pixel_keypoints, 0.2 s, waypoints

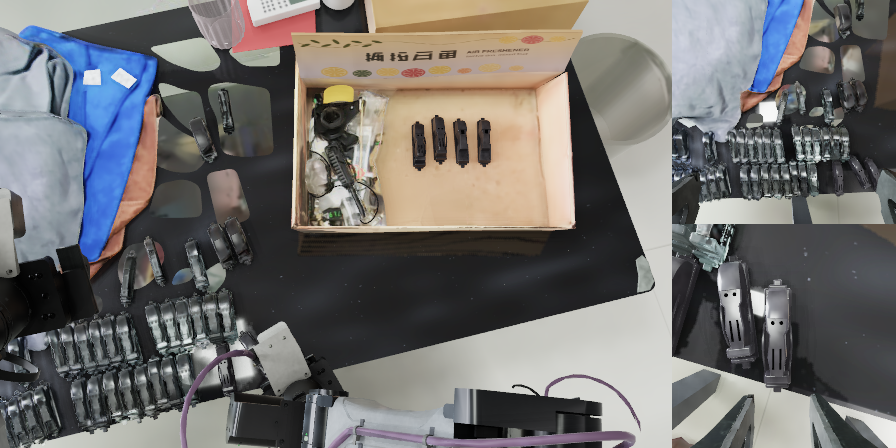R -61 216 918, -21 -11 97, 86 -50 13, 28. L -303 53 651, -9 -21 97, 98 -21 5, 90. Camera 1005, 0 -27 -96

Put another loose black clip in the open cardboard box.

R468771524440736521467712521 L151641500
